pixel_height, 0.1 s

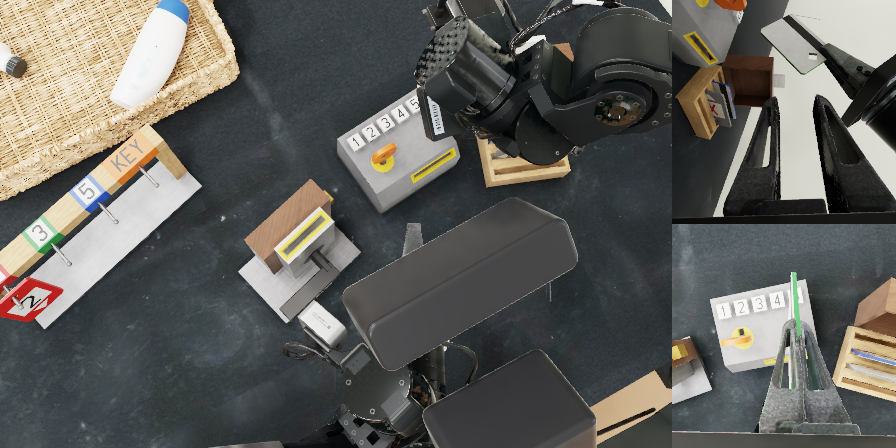R 113 617 275, -26 81 53, 93 6 36, 4. L 77 626 114, 6 27 96, -11 -95 28, 24. Camera 817, 0 98 21, 100 0 0

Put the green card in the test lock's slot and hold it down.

R446087200500500500496 L422229187501491483499
